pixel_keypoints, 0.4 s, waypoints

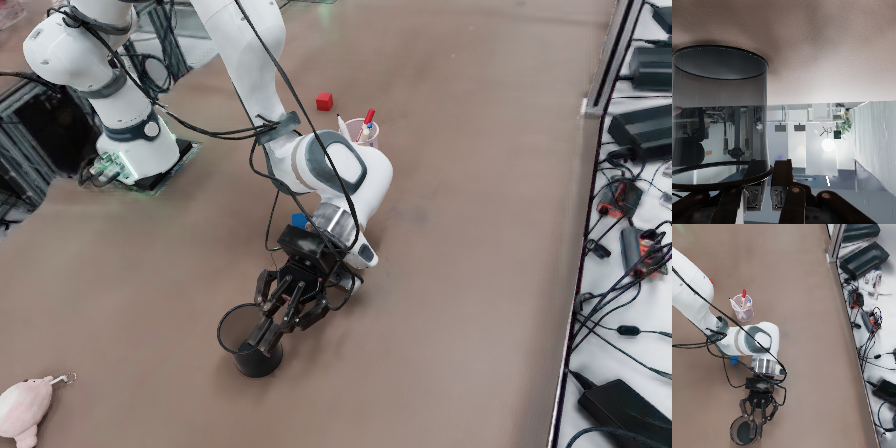R -112 178 715, -51 80 -32, 82 35 -45, 4. Camera 738, -12 -66 -74

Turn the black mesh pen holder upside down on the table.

R465554476419652484429660487
